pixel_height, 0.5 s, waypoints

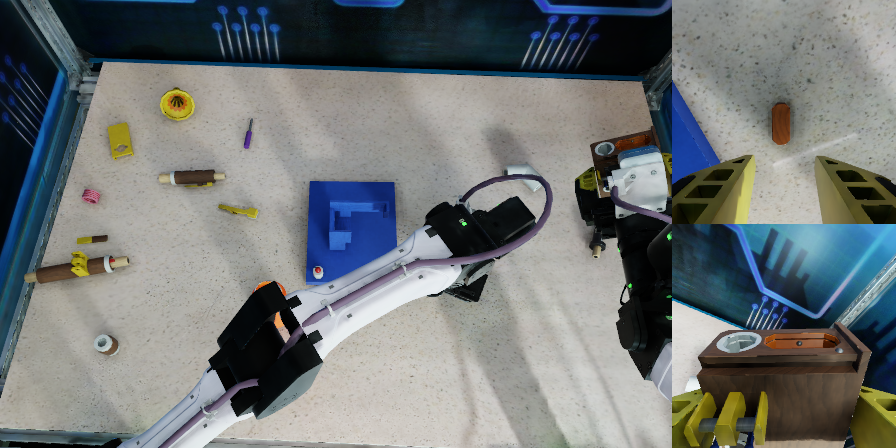R 391 592 359, 14 17 97, 87 -50 -4, 76. L 175 770 274, 11 97 22, 91 -1 -41, 38. Camera 826, 1 90 43, 100 -1 0

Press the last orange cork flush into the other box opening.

R628170234500500498459 L442273042501500500501
